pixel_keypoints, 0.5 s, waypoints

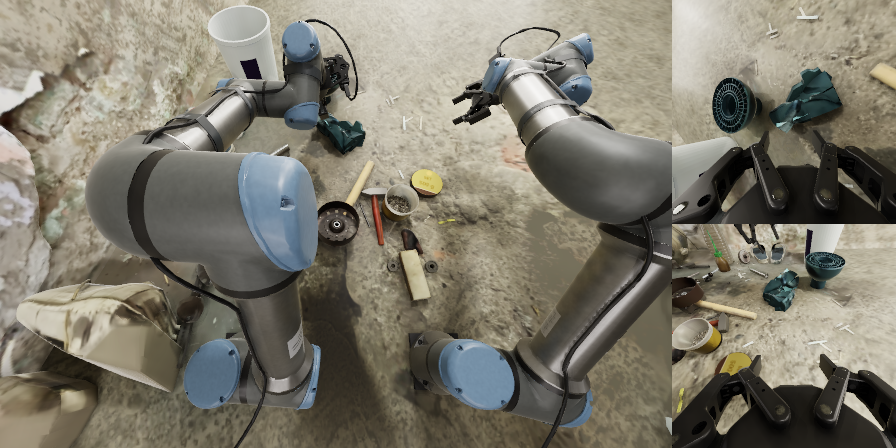R 388 -370 814, -70 17 70, 17 -90 39, 88. L -48 -394 805, 9 -7 99, 27 96 5, 67. Camera 769, 0 -40 -92

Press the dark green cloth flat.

R657305500616352500616317500 L510313543505348541499312525
